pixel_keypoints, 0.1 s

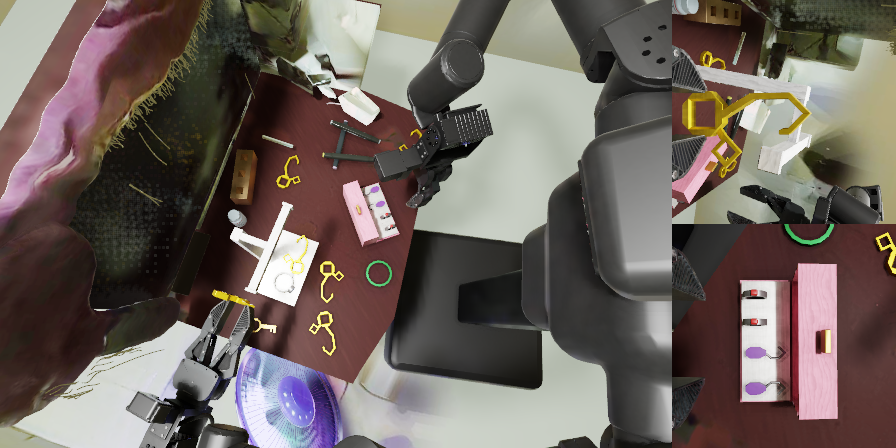R 160 -83 781, -14 30 95, -32 -92 24, 59. L -180 154 629, 37 -85 37, 92 28 -29, 34. Camera 859, 0 -26 -97

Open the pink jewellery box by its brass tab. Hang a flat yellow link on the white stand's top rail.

R586406502574468501560419503 L371719500408625507399618492
